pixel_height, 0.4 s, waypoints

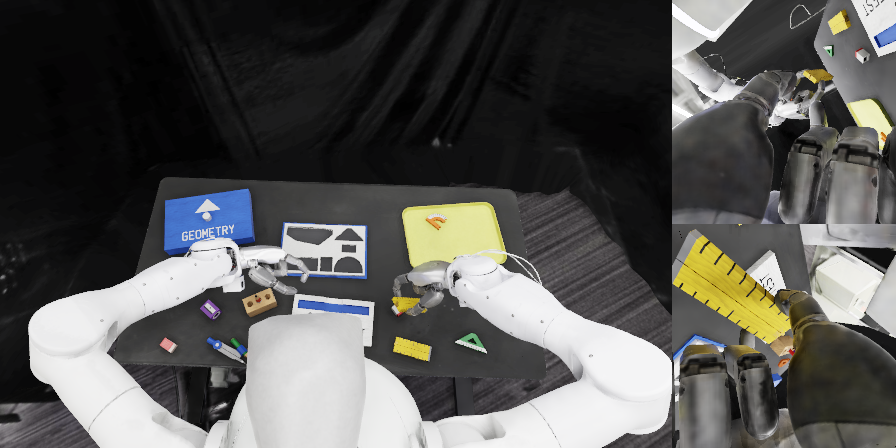R 181 1017 257, -34 84 -43, 37 -30 -88, 38, tips -47 -73 200, -46 -121 200, -22 -77 99, -3 -78 93, 16 -85 82. L -95 961 289, 68 46 -56, 49 28 83, 26, tips -47 75 197, -49 109 196, -28 75 100, -8 77 94, 9 86 86. Camera 1154, 0 90 43, 100 0 0

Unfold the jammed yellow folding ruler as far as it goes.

R400302156489501512488i500500500 L306287200489502487501r500500500
